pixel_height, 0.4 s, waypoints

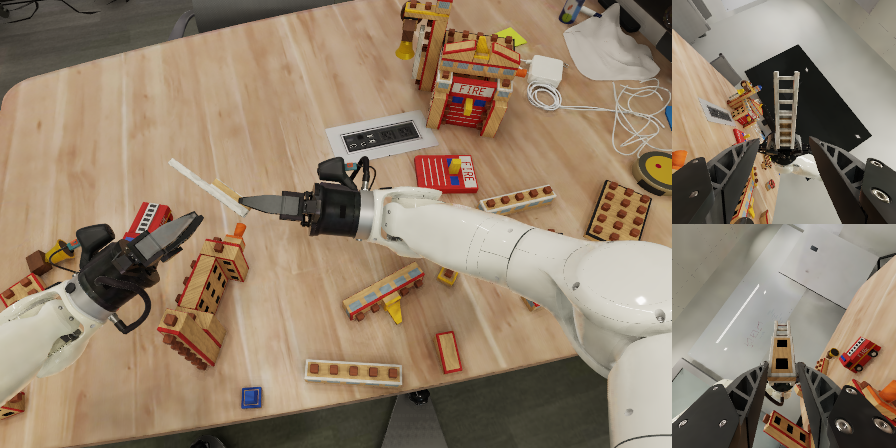R -125 511 336, -98 -18 2, -14 85 50, 31. L -205 514 310, 78 -23 59, 13 -86 -50, 60. Camera 744, 0 86 51, 100 0 0

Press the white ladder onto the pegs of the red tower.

R251207232500500500469 L234196244497515508499
